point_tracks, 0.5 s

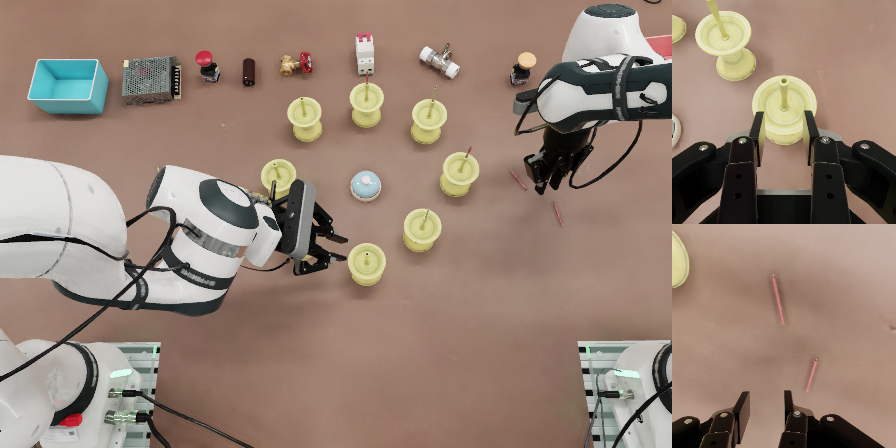R 417 -76 1017, 4 67 74, 94 -28 20, 32. L 6 45 944, 75 28 60, -10 94 -31, 31. Camera 1051, -4 -32 -95
0: (565.0, 137.4, 0.928)
1: (536.3, 189.2, 1.012)
2: (558.7, 182.1, 1.022)
10: (286.4, 231.2, 0.872)
11: (338.0, 262.4, 0.936)
12: (340.7, 235.5, 0.952)

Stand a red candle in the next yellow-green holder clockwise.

0: (568.3, 139.1, 0.988)
1: (548.2, 193.3, 1.059)
2: (573.0, 188.6, 1.060)
10: (291.4, 231.4, 0.877)
11: (341.3, 263.0, 0.943)
12: (344.0, 235.9, 0.959)
